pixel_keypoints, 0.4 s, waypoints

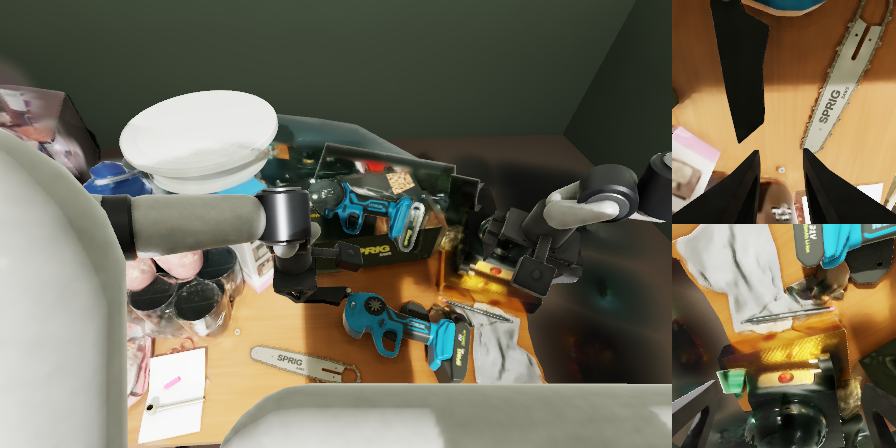R 302 72 562, -4 65 76, -87 -40 30, 89. L -67 122 598, 0 70 71, 9 71 -70, 28. Base. Camera 655, 0 -70 -72

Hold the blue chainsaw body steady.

R651612497663689488595654484 L457536500463620497463583503
